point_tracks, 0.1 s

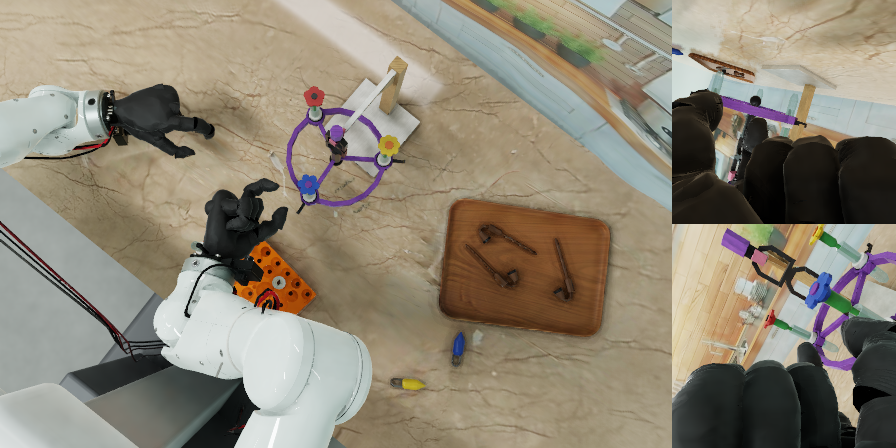R -91 -41 1115, 90 -32 31, 36 93 -10, 26, tips -28 -116 187, -10 -154 199, -24 -119 109, -11 -114 98, 0 -120 88. L -233 -137 1208, 63 58 52, 74 -65 -17, 27, tips -42 135 200, -33 163 194, -32 128 106, -16 126 95, -5 130 83. Camera 1292, 0 -11 -99
0: (205.5, 222.4, 1.078)
1: (273.1, 184.7, 1.117)
2: (283.5, 211.7, 1.113)
3: (-0.028, -0.116, 0.187)
4: (-0.010, -0.154, 0.199)
5: (-0.024, -0.119, 0.109)
6: (-0.011, -0.114, 0.098)
7: (0.000, -0.120, 0.088)
10: (145.3, 96.0, 1.146)
11: (209.1, 134.6, 1.204)
12: (189.6, 152.8, 1.212)
13: (-0.042, 0.135, 0.200)
14: (-0.033, 0.163, 0.194)
15: (-0.032, 0.128, 0.106)
16: (-0.016, 0.126, 0.095)
17: (-0.005, 0.130, 0.083)

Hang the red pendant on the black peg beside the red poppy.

0: (205.9, 222.8, 1.078)
1: (273.4, 184.8, 1.118)
2: (284.1, 213.2, 1.114)
4: (-0.010, -0.153, 0.198)
10: (138.3, 89.1, 1.136)
11: (199.6, 128.7, 1.206)
12: (177.9, 145.5, 1.215)
13: (-0.041, 0.135, 0.200)
14: (-0.032, 0.162, 0.194)
